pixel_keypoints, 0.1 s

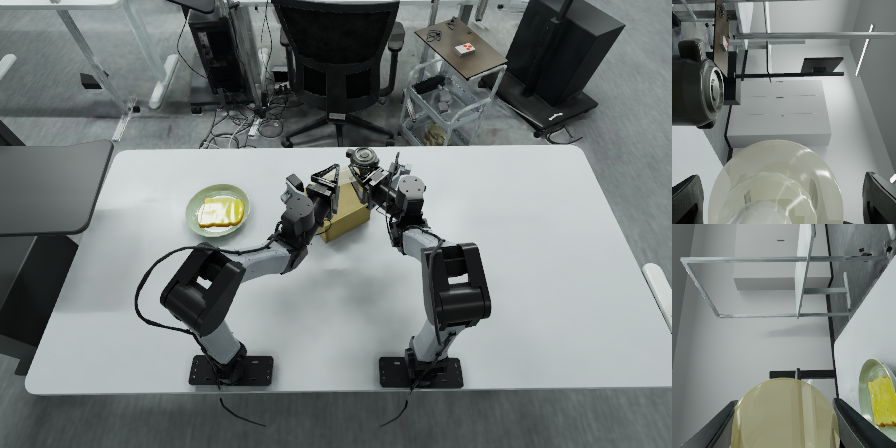R 46 -130 953, -70 -60 39, 2 53 85, 42. L -3 -115 942, 43 -77 47, -1 -53 -85, 74. Camera 984, -1 -53 -85

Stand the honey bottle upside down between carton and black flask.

R553464500518413503518434496 L476488500498414497498452504
